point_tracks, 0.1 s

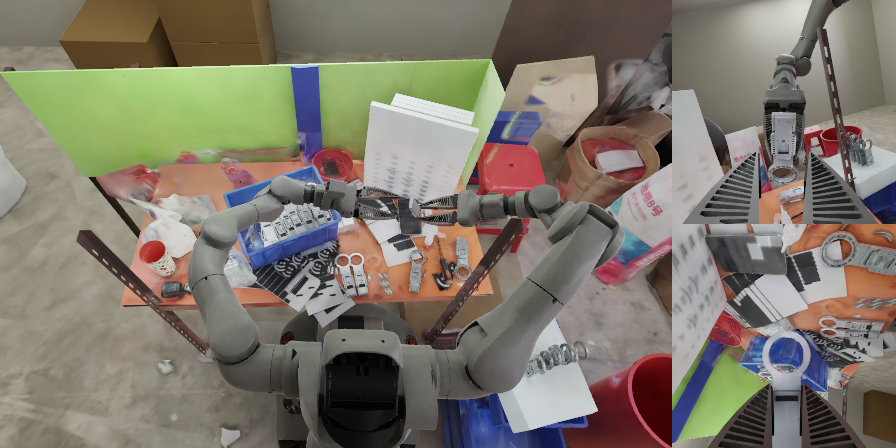R 265 -33 1218, -82 6 56, -14 94 -30, 31. L 171 -53 1199, 99 15 -1, -14 94 -30, 53. Camera 1246, 0 -54 -84
0: (462.4, 209.9, 1.150)
1: (423.6, 205.3, 1.225)
2: (422.3, 221.0, 1.210)
10: (353.4, 200.7, 1.200)
11: (391.8, 217.9, 1.188)
12: (394.1, 195.3, 1.210)

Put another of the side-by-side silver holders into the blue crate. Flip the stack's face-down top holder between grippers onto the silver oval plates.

0: (462.4, 210.1, 1.150)
1: (423.1, 210.1, 1.221)
2: (422.7, 216.3, 1.215)
10: (353.7, 200.1, 1.198)
11: (392.2, 217.2, 1.185)
12: (394.5, 194.4, 1.207)
